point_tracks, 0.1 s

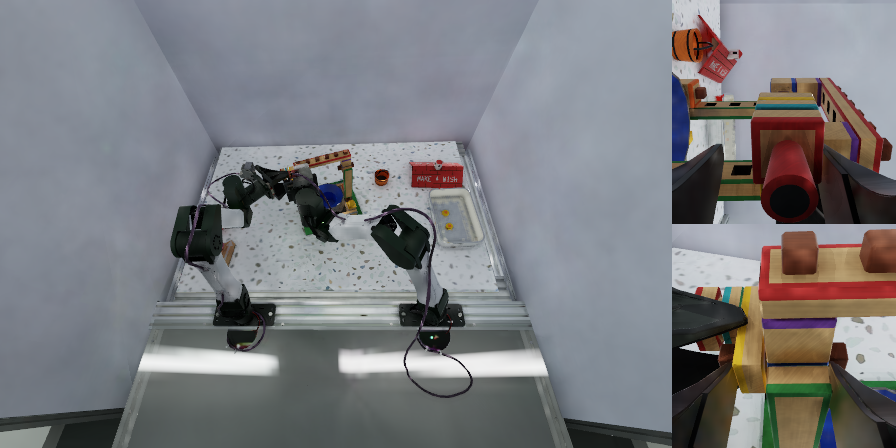R -122 -147 939, -27 -83 50, 96 -25 10, 51. L -169 -159 970, 72 -61 34, -4 -52 -85, 51. Camera 932, -5 -51 -86
0: (307.5, 209.1, 0.879)
1: (289.7, 183.2, 0.936)
2: (310.1, 178.2, 0.942)
10: (259.8, 198.3, 0.929)
11: (285.8, 171.6, 0.940)
12: (289.6, 185.1, 1.000)

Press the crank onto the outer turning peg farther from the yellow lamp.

0: (307.5, 209.1, 0.879)
1: (295.4, 181.8, 0.937)
2: (304.2, 179.7, 0.940)
10: (250.7, 202.6, 0.917)
11: (276.8, 175.1, 0.925)
12: (281.4, 188.3, 0.987)
